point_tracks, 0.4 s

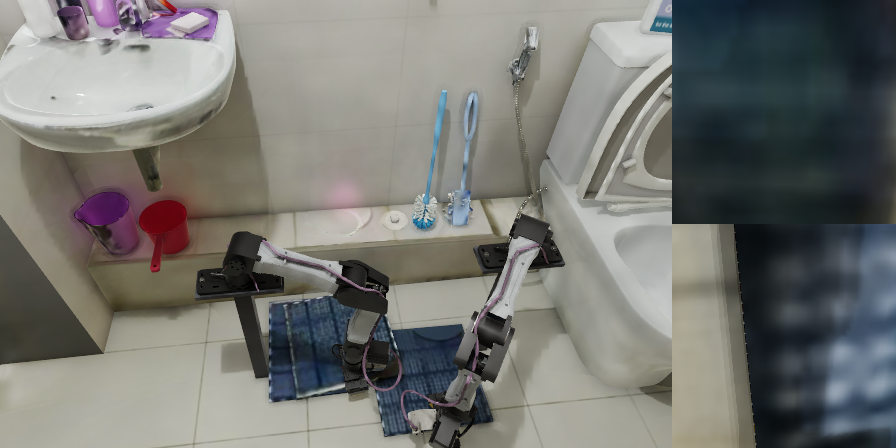R 296 573 1394, -4 53 85, -12 -84 52, 94. L 48 459 1499, 0 61 79, 22 77 -60, 94. Camera 1212, 0 -67 -74
0: (449.3, 415.6, 1.292)
1: (444.0, 445.4, 1.364)
2: (434.7, 403.2, 1.424)
10: (352.7, 357.5, 1.404)
11: (356.0, 390.9, 1.465)
12: (347.3, 355.5, 1.533)

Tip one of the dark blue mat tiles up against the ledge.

0: (451.2, 412.4, 1.305)
1: (446.2, 440.6, 1.380)
2: (437.0, 398.8, 1.437)
10: (344.6, 352.5, 1.413)
11: (342.5, 379.8, 1.494)
12: (337.6, 342.7, 1.545)
